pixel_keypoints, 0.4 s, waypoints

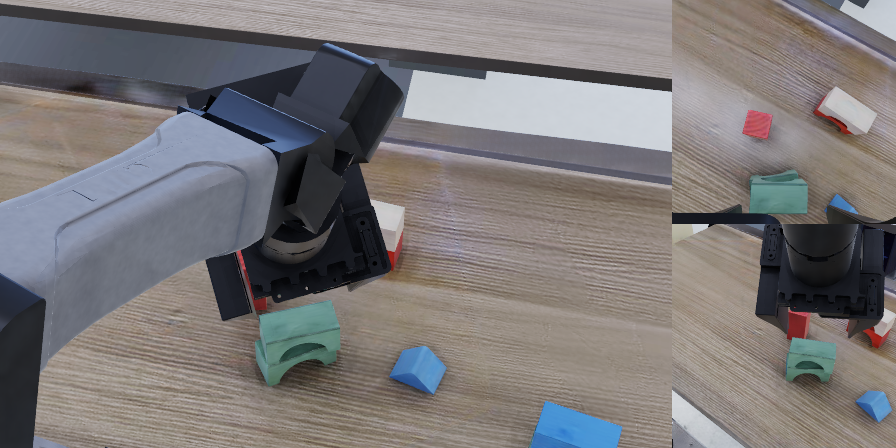R -26 55 828, -7 16 99, 96 -27 11, 74. Camera 764, 0 -65 -76

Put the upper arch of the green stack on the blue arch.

R478612558405679543523640549
